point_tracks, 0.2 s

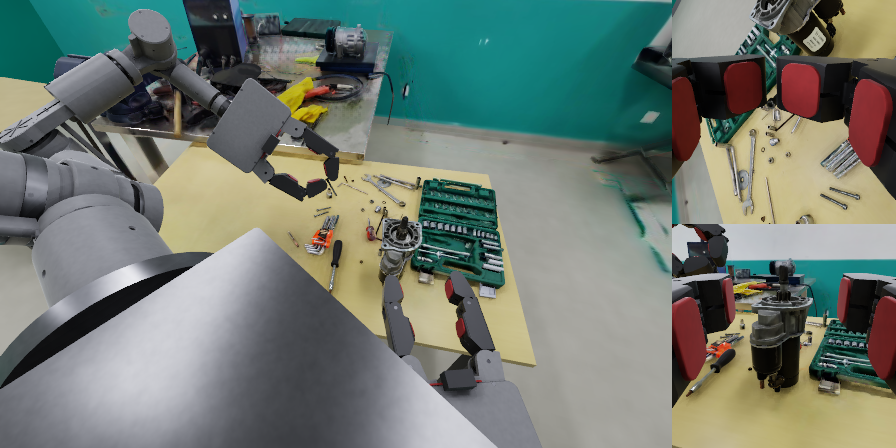R 164 115 551, -6 -77 64, 100 -4 4, 106. L -13 -89 717, 79 56 25, -61 77 20, 2. Base. Head 46 48. Camera 690, 0 -67 -75
0: (440.7, 351.2, 0.474)
1: (389.4, 286.6, 0.548)
2: (455.0, 283.1, 0.553)
10: (290.4, 157.6, 0.686)
11: (327.9, 191.3, 0.719)
12: (333.3, 184.2, 0.715)
base: (0.000, 0.000, 0.000)
head: (0.798, 0.843)

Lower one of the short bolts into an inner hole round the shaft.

0: (440.7, 351.2, 0.474)
1: (389.6, 286.6, 0.548)
2: (454.9, 283.1, 0.553)
10: (302.3, 152.0, 0.666)
11: (335.6, 190.3, 0.709)
12: (341.5, 185.1, 0.702)
